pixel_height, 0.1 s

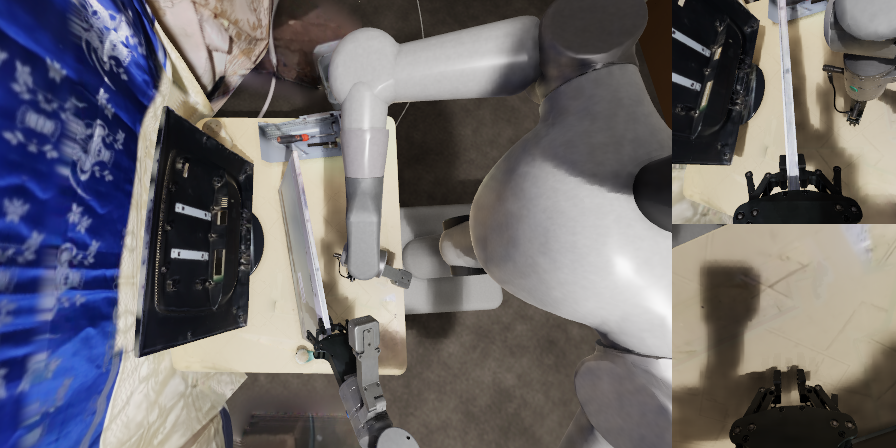R 53 813 37, 0 100 0, -29 -1 -96, 18. L -22 596 -97, -39 69 61, 92 34 19, 12. Camera 839, 0 98 20, 100 0 0

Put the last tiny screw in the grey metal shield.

R354265019500500500500 L326324243500500500488
